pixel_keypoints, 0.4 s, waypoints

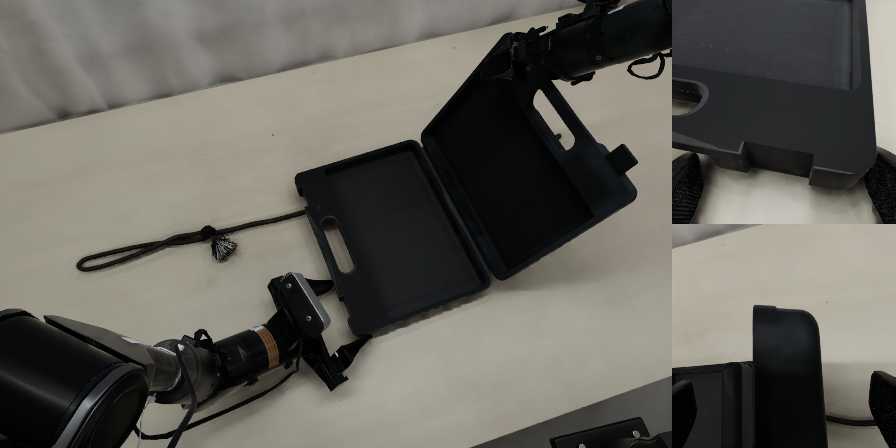R 243 -206 623, -48 0 88, 87 -13 48, 94. L 10 127 657, 72 -18 67, 54 74 -39, 88. Camera 656, 0 -47 -89

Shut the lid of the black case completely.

R760223483640269483701272488 L437686512521689520484607515
